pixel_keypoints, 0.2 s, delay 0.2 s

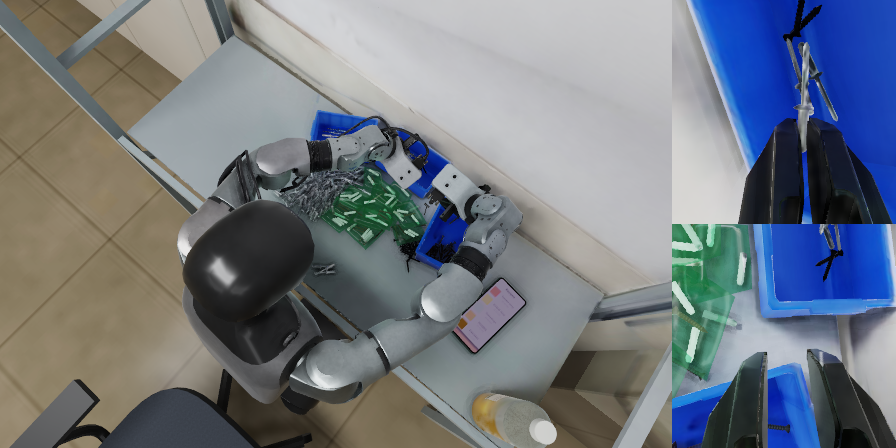R 221 -57 847, -30 -26 92, 68 -73 1, 16. L 153 -160 926, 51 -4 86, -70 56 44, 4. Camera 881, 0 -30 -95

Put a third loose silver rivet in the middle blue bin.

R644478500601470500615446500 L548386514567398510573391514
